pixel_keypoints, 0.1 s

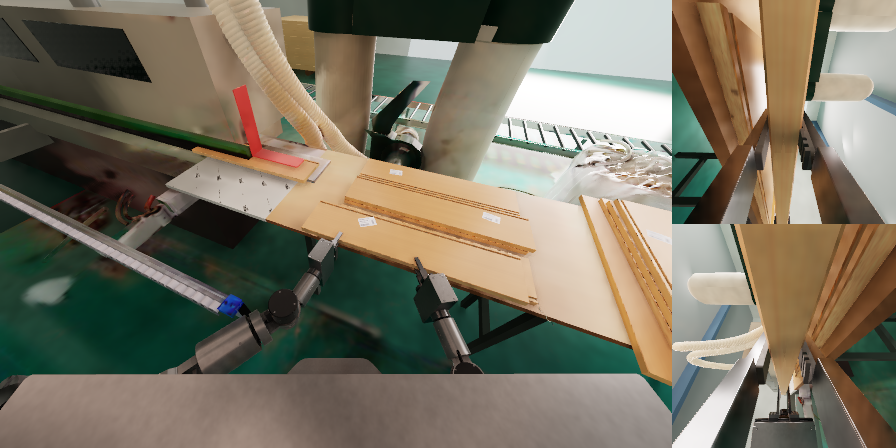R 246 121 653, -14 -73 67, 0 67 74, 18. L 11 46 720, 47 -66 59, 0 -67 -74, 18. Base. Camera 629, 1 -67 -74

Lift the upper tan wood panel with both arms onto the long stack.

R600610467583550481581555461 L484555471503510483503516465 B500500500
